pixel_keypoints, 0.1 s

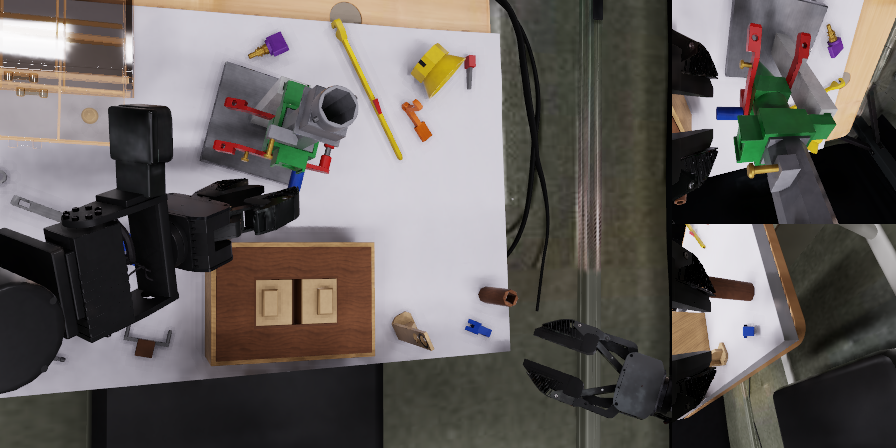R 288 180 897, -85 -27 46, -38 91 -16, 36. L -74 -34 698, 48 -30 82, 88 16 -45, 30. Camera 876, 30 -4 -95

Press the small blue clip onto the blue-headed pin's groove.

R779730514698657512687707513 L363504500450458502417450499
